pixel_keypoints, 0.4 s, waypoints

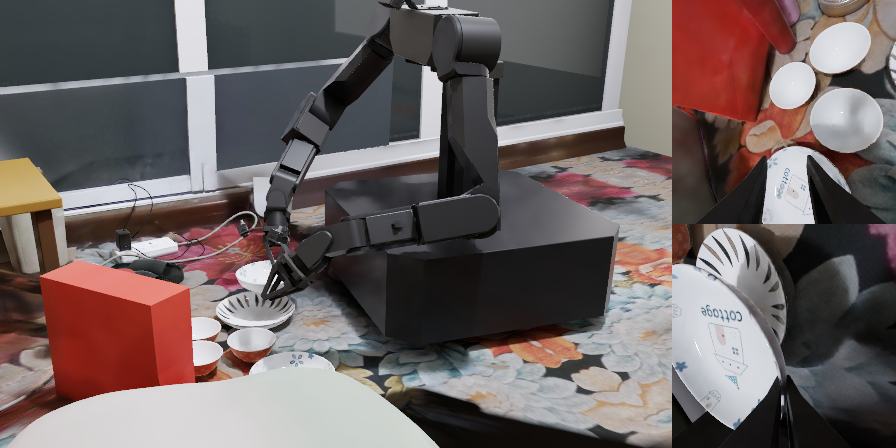R -160 104 2041, -2 98 -21, 3 21 98, 4. L -142 151 1649, -73 67 13, 29 14 95, 33. Base. Camera 895, 0 -94 -34

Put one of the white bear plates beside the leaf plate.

R423476556419538559420539554 L475559510451623517432614523 B500500500
